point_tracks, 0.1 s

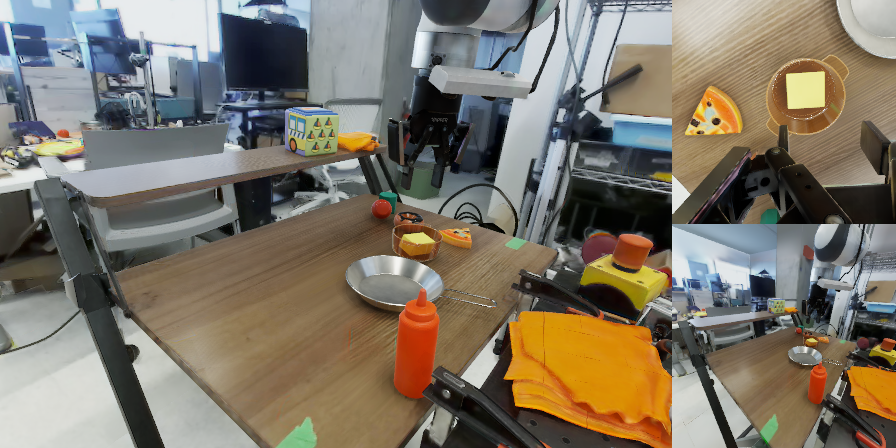R 140 -67 626, -8 92 38, -93 7 -36, 56. Camera 292, 6 -92 -38
0: (435.2, 106.2, 0.580)
1: (441.2, 182.0, 0.640)
2: (401.6, 183.4, 0.612)

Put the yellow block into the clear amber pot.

0: (438.2, 102.6, 0.576)
1: (454.1, 178.6, 0.640)
2: (397.3, 181.7, 0.602)
